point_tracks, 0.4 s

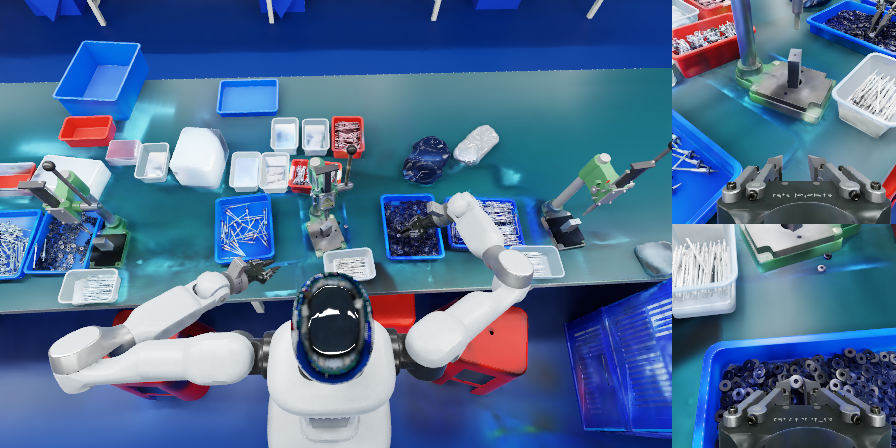R 259 44 1523, -62 34 71, 4 -88 47, 13. L -215 145 1356, 50 -16 85, 73 61 -31, 27. Camera 1407, 2 -47 -88
0: (423.6, 224.7, 1.438)
1: (400.4, 238.7, 1.515)
2: (400.1, 231.2, 1.531)
10: (253.1, 273.7, 1.254)
11: (280.5, 268.8, 1.349)
12: (271.6, 260.4, 1.364)

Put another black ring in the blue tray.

0: (423.2, 224.7, 1.438)
1: (400.1, 240.4, 1.511)
2: (399.7, 229.6, 1.534)
10: (253.1, 273.7, 1.254)
11: (280.7, 268.9, 1.349)
12: (271.6, 260.3, 1.364)
